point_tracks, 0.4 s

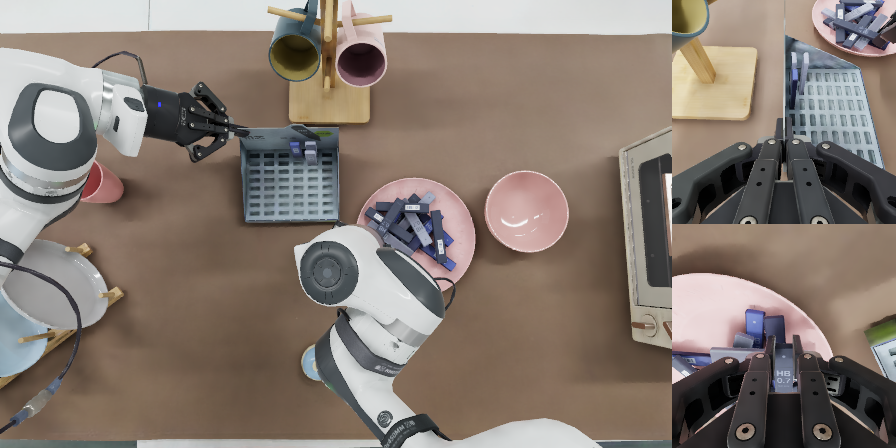R 68 35 811, 23 -4 97, -83 -52 18, 18. L -161 -156 745, 77 6 63, 2 99 -12, 3. Camera 854, 0 -12 -99
0: (361.9, 249.1, 0.695)
1: (381.8, 248.6, 0.808)
2: (364.4, 237.7, 0.815)
10: (168.4, 116.1, 0.669)
11: (240.3, 138.2, 0.744)
12: (240.4, 124.9, 0.746)

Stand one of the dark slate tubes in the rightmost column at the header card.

0: (361.3, 251.4, 0.648)
1: (377.7, 245.7, 0.763)
2: (368.1, 238.9, 0.766)
10: (168.6, 117.2, 0.674)
11: (239.6, 138.9, 0.750)
12: (239.8, 127.5, 0.752)
